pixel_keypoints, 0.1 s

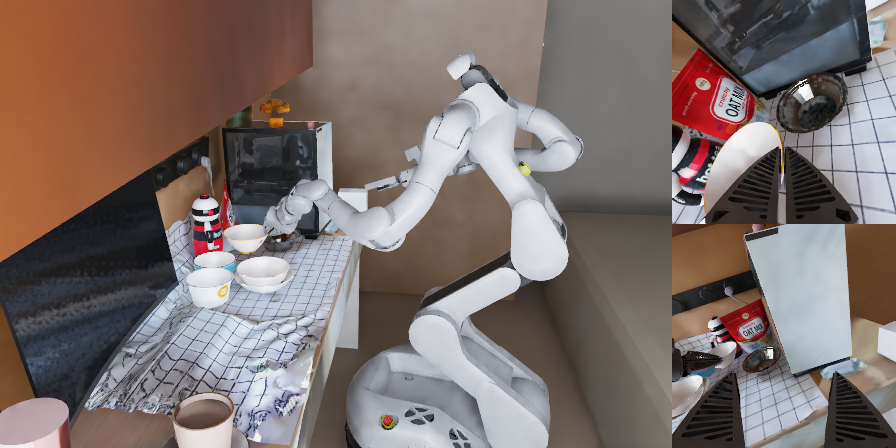R 136 -131 2173, -89 26 38, 39 -4 92, 119. L -229 26 2059, -41 33 85, 85 48 22, 5. Base. Camera 850, 0 -94 -34

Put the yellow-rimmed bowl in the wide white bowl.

R568432500 L450480482437500481434497481 B500500500
